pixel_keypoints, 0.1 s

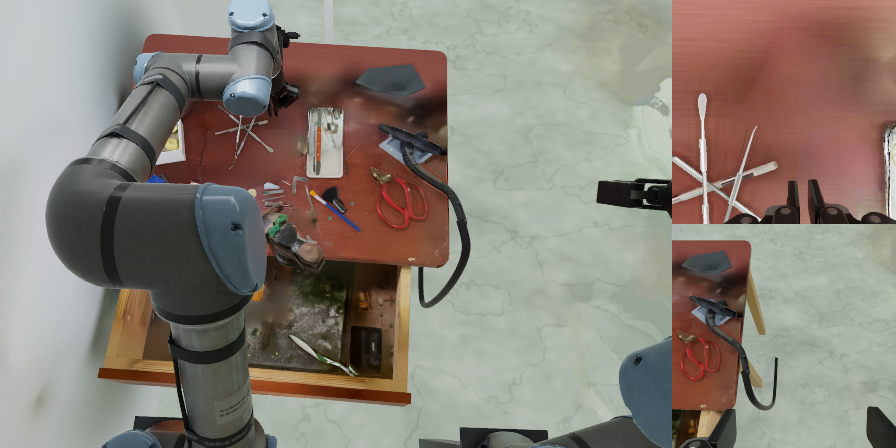R 388 -42 649, 1 -13 99, 100 4 -1, 88. L -141 -256 1129, 1 31 95, 100 5 -2, 10. Camera 1012, 0 -37 -93

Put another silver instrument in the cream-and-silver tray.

L392281506411325507395323508
